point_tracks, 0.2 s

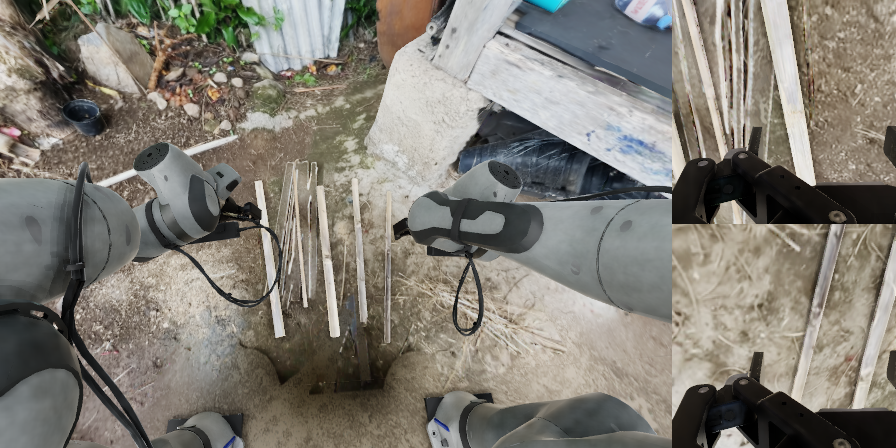R 209 38 802, -26 37 89, -96 -5 -26, 88. L -261 4 804, 17 36 92, -98 13 13, 87. Camera 838, 4 -47 -88
0: (434.2, 221.3, 0.695)
1: (427.0, 238.3, 0.816)
2: (392.7, 236.9, 0.788)
10: (220.7, 207.9, 0.693)
11: (225.8, 227.8, 0.810)
12: (261.6, 222.8, 0.797)

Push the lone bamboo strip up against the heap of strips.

0: (427.8, 220.9, 0.715)
1: (420.8, 238.8, 0.834)
2: (387.5, 237.1, 0.804)
10: (225.8, 206.3, 0.715)
11: (231.6, 227.1, 0.831)
12: (266.1, 221.4, 0.815)
